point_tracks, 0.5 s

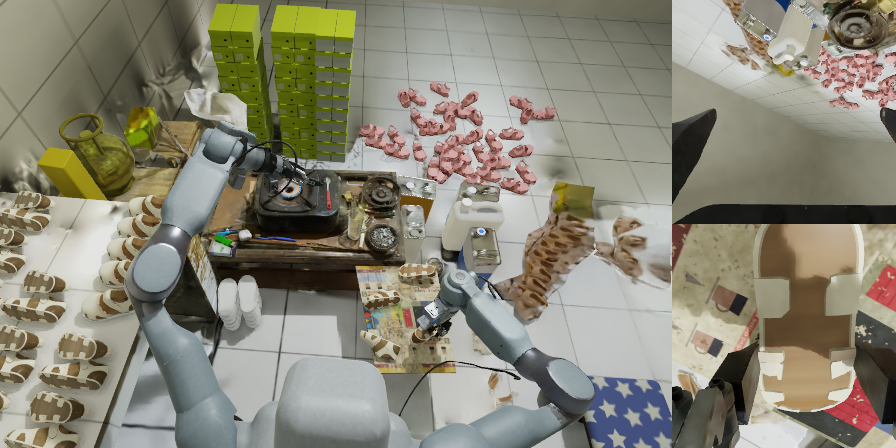R 317 355 1391, -8 60 80, -56 -69 46, 54. L -66 -135 1197, 72 18 67, -52 -49 70, 101. Camera 1338, 3 -57 -82
0: (440.1, 314.3, 1.295)
1: (437.4, 338.3, 1.374)
2: (422.7, 320.6, 1.408)
10: (279.5, 166.2, 1.117)
11: (303.5, 169.0, 1.239)
12: (323.8, 186.3, 1.155)

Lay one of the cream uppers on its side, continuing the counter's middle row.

0: (443.5, 305.1, 1.250)
1: (433.4, 325.7, 1.337)
2: (427.1, 317.1, 1.352)
10: (284.8, 167.3, 1.106)
11: (308.4, 172.1, 1.224)
12: (324.7, 189.7, 1.158)
